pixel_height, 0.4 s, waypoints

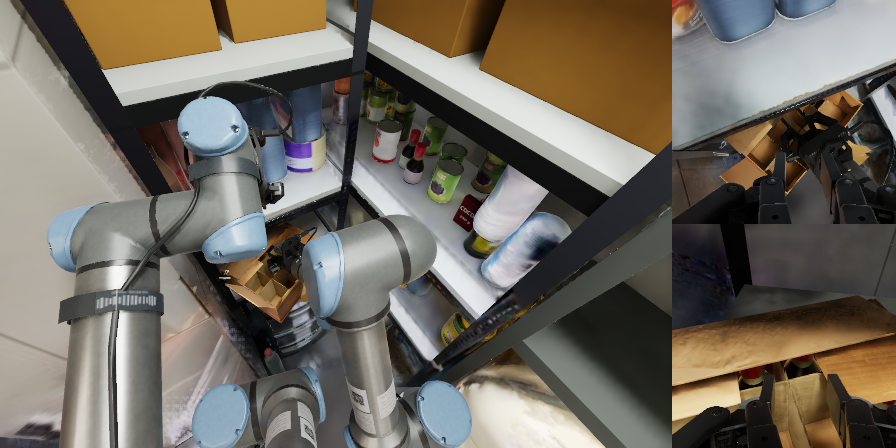R -181 820 544, -59 52 62, 73 1 68, 38. L -164 468 438, -7 90 44, 99 0 15, 26. Camera 998, 2 77 64, 100 -3 0

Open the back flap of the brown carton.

R273258158502493500501 L257204531500500500501
